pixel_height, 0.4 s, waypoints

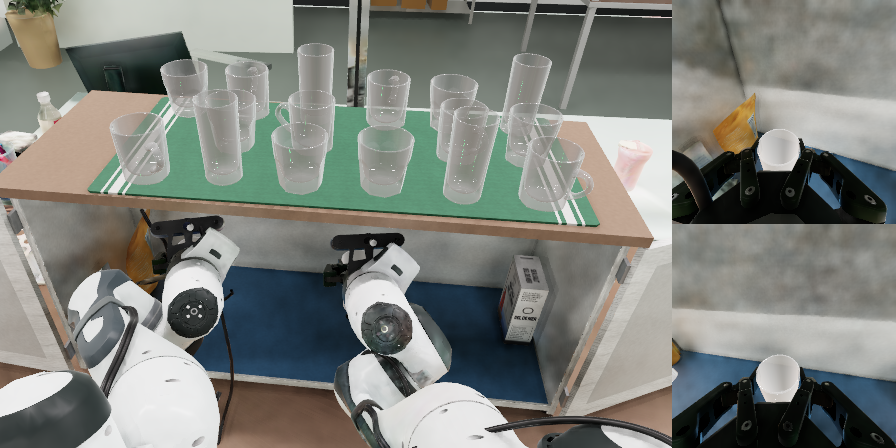R 57 706 790, -7 45 89, 100 -1 8, 61. L -268 703 822, -22 43 88, 97 1 24, 60. Camera 903, 1 61 79, 100 -2 0

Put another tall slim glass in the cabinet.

R356252188499498500460 L198236192497502498460
